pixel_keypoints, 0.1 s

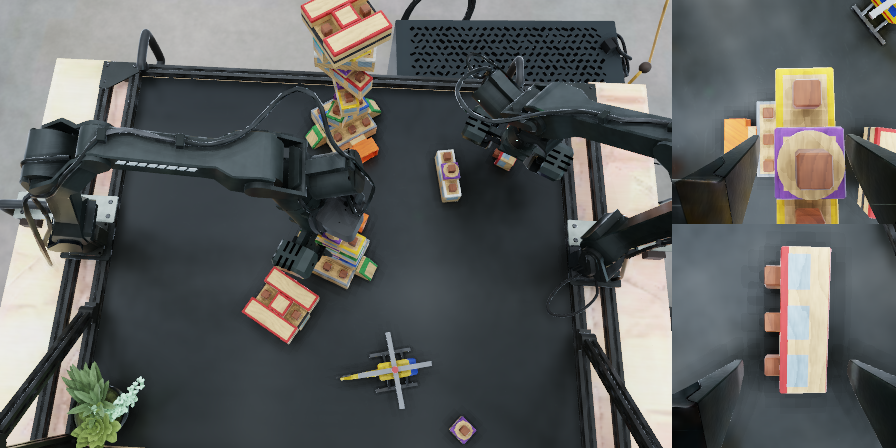R 327 -137 994, 13 6 99, 87 46 -15, 69. L -2 19 842, 38 43 82, -44 86 -25, 57. Camera 959, 0 -28 -96

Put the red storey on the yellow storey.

R684373506648378505692411505 L466466500487551500510485501
